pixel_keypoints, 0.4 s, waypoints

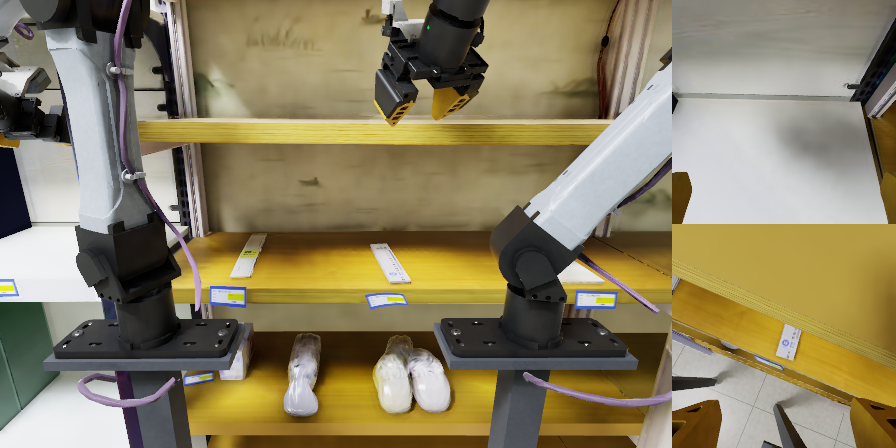R 105 -147 515, -15 56 81, 92 -21 32, 61. L -504 -144 670, -1 27 96, 100 -1 1, 93. Camera 293, 0 -96 -29

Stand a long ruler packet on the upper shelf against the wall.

R546354508500440542552426521
